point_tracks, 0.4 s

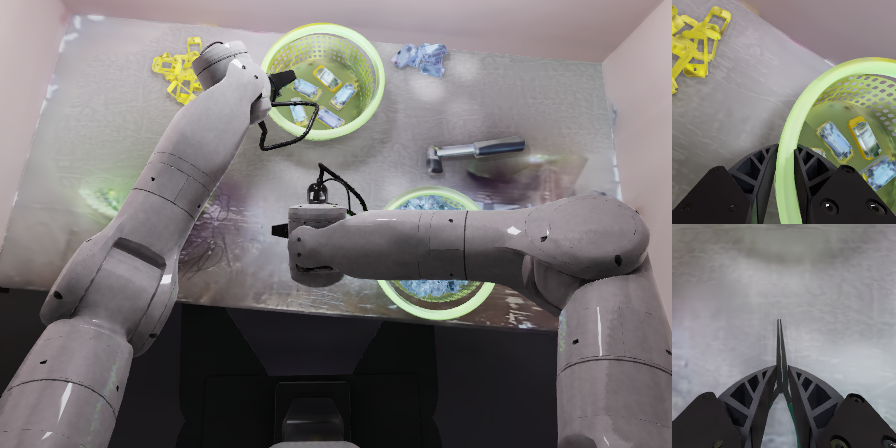R -35 13 874, -4 -7 100, 100 2 4, 11. L -135 -243 894, 2 -22 97, 90 -41 -11, 18. Camera 869, 4 -27 -96
0: (317.0, 237.6, 0.754)
1: (308.4, 230.8, 0.873)
2: (325.4, 231.0, 0.874)
10: (252.8, 92.3, 0.777)
11: (273.8, 91.0, 0.892)
12: (255.9, 99.9, 0.897)

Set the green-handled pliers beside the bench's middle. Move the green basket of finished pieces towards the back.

0: (316.1, 240.0, 0.762)
1: (310.8, 233.0, 0.881)
2: (321.5, 233.2, 0.882)
10: (254.2, 95.2, 0.785)
11: (270.5, 95.6, 0.901)
12: (261.2, 100.2, 0.903)
